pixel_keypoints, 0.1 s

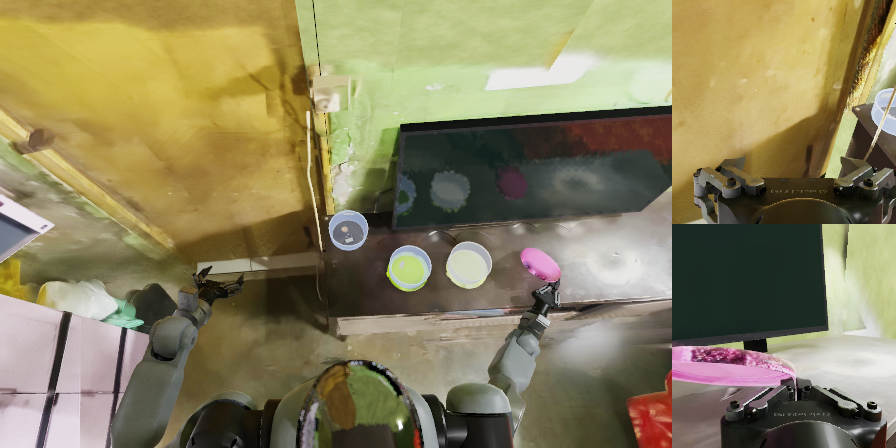R 779 186 1346, 62 -69 36, 78 56 -27, 3. L -326 137 1162, 19 -45 87, 97 20 -11, 102. Camera 1336, -1 -43 -90

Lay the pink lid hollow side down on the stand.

R705618501718578500722581502
